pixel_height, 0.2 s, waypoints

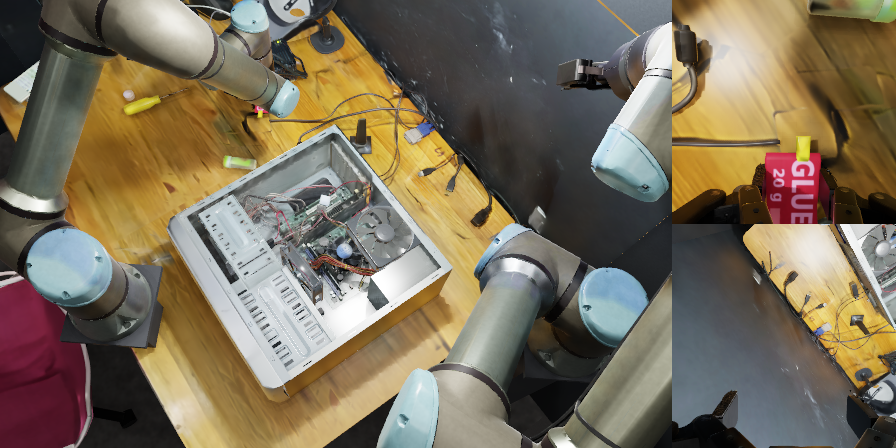R 376 705 527, 3 87 49, -100 0 8, 88. L -174 1287 899, -1 100 0, -100 -1 2, 45. Camera 1329, 1 92 40, 100 -1 0

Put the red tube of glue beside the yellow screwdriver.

L264103044500500500488
